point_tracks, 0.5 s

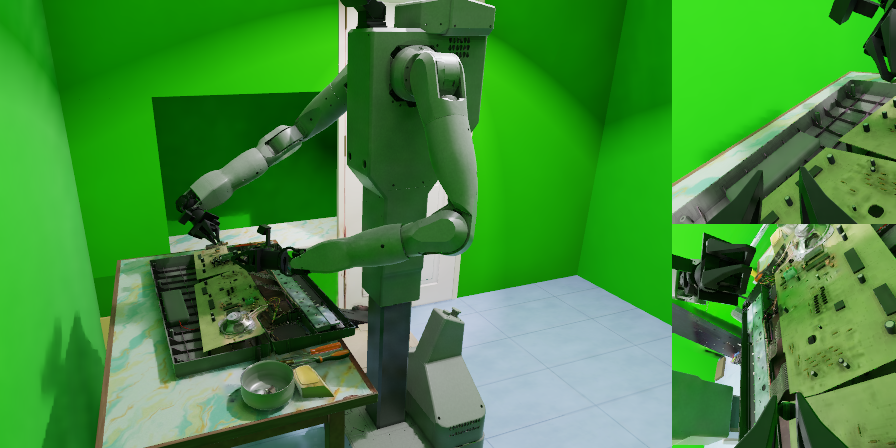R -404 56 1669, 59 58 -56, -65 76 10, 12. L -299 102 1501, -96 -4 27, 27 -4 96, 22. Base. Camera 791, 0 -94 -34
0: (199.4, 220.0, 1.736)
1: (218.1, 237.2, 1.667)
2: (212.3, 244.3, 1.670)
10: (273.6, 260.4, 1.468)
11: (239.9, 257.3, 1.521)
12: (233.3, 258.8, 1.480)
base: (0.000, 0.000, 0.000)

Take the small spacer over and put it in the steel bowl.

0: (200.8, 223.9, 1.687)
1: (219.0, 239.7, 1.611)
2: (214.3, 246.8, 1.615)
10: (273.6, 260.5, 1.468)
11: (239.9, 257.5, 1.521)
12: (233.4, 259.0, 1.481)
